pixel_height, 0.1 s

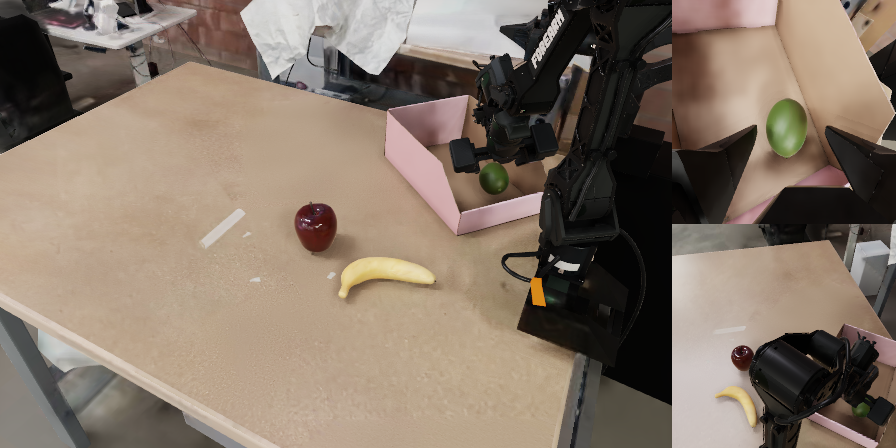R 327 545 860, 18 84 52, 98 -22 2, 75. Camera 617, 1 63 78, 100 -2 0

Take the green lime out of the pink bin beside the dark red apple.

R496172054501500500501
